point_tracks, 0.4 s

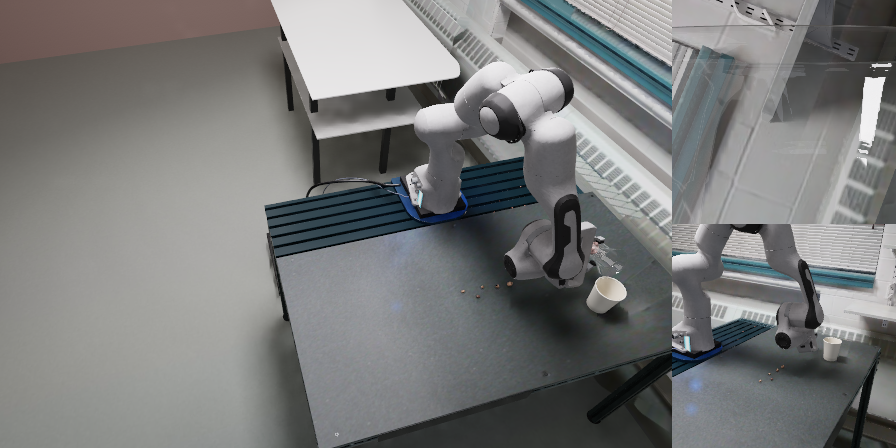R 764 83 1290, 97 -13 18, 4 89 45, 65. Camera 1151, 0 -66 -75
0: (560.4, 258.2, 1.268)
1: (599.8, 239.4, 1.270)
2: (593.2, 264.5, 1.309)

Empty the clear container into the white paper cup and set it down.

0: (562.6, 260.0, 1.258)
1: (604.9, 243.0, 1.251)
2: (593.8, 262.4, 1.305)
